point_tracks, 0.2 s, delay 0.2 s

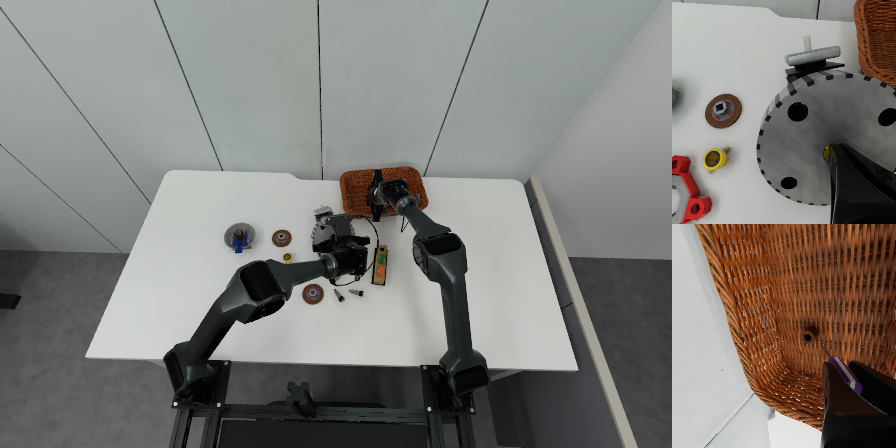R 119 -88 1160, -15 0 99, -4 100 -1, 14. L -1 43 1041, -22 -18 96, 97 -13 20, 0. Camera 1014, 2 -52 -85
0: (381.5, 194.6, 1.041)
1: (371.6, 192.7, 1.160)
2: (371.2, 202.9, 1.160)
10: (345.6, 248.0, 0.926)
11: (338.9, 237.8, 1.043)
12: (332.5, 238.7, 1.039)

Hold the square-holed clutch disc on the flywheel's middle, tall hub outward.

0: (384.8, 189.5, 0.995)
1: (373.8, 190.4, 1.113)
2: (373.8, 196.5, 1.113)
10: (330.7, 265.4, 0.884)
11: (327.7, 254.0, 1.004)
12: (316.2, 252.0, 0.995)
